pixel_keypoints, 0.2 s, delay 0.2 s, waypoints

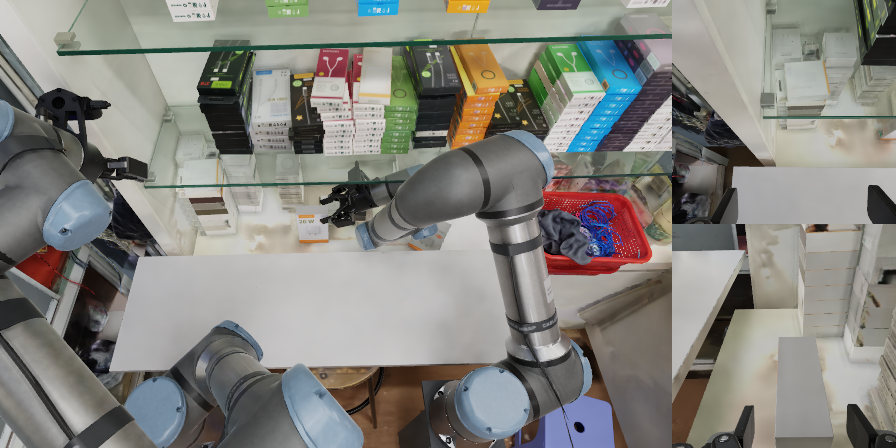R -39 -37 1181, -87 29 39, -3 -84 55, 65. L -403 -86 737, -3 7 100, 100 -3 3, 88. Camera 1127, -1 -54 -84

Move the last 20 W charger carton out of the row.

R519466507483494518484476499
